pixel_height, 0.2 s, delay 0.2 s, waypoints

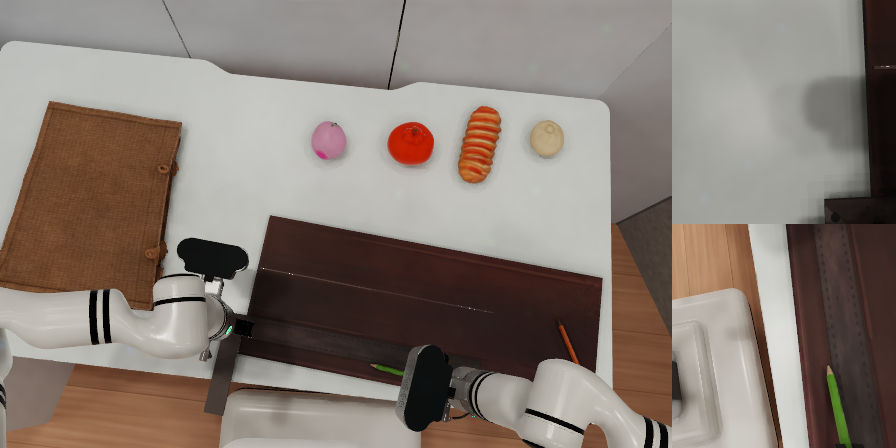R 128 892 -24, -26 96 8, 28 0 96, 7. L -177 948 58, 0 100 0, 98 0 -19, 32. Camera 971, 0 97 24, 100 0 0

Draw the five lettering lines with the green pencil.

R476391079500501499493 L232327022499500500468
